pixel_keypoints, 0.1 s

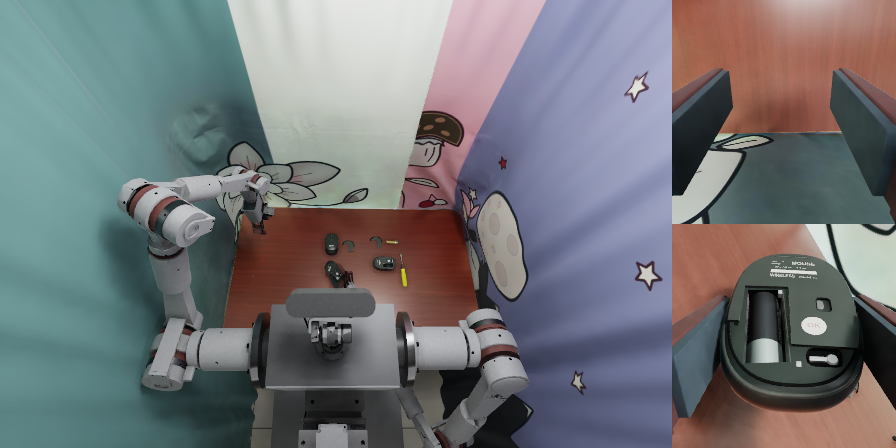R -3 192 1365, -43 -62 65, 47 -77 -43, 57. L -253 4 1195, 2 43 90, -6 90 -43, 49. Camera 1346, -1 -46 -89

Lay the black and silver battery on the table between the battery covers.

R513605500499575496501566504 L425481504430520502434490505
